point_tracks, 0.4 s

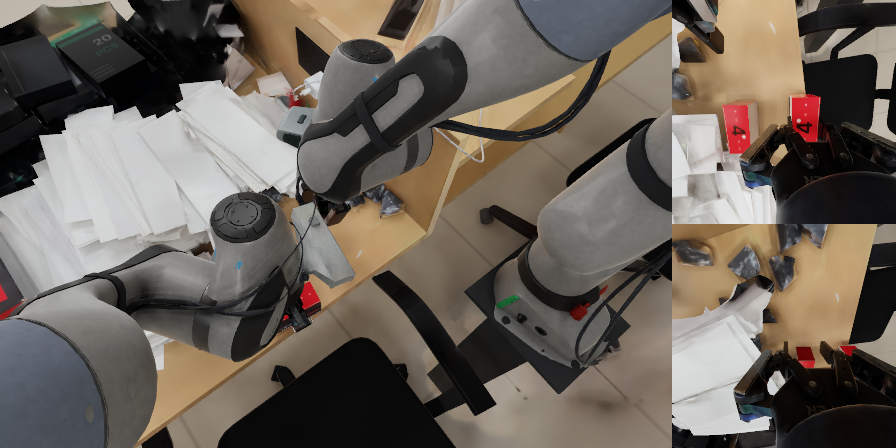R -42 -24 826, -23 56 80, 45 78 -42, 58. L -76 142 778, 7 44 90, 49 77 -41, 43. Camera 810, 1 -47 -88
0: (327.0, 168.7, 0.730)
1: (304.4, 195.3, 0.842)
2: (322.6, 228.0, 0.809)
10: (280.2, 283.4, 0.670)
11: (300.7, 320.7, 0.765)
12: (284.6, 290.0, 0.791)

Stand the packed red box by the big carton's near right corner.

0: (327.0, 168.7, 0.730)
1: (304.5, 195.5, 0.842)
2: (322.5, 227.8, 0.809)
10: (279.8, 282.9, 0.664)
11: (300.5, 320.5, 0.758)
12: (284.3, 289.6, 0.784)
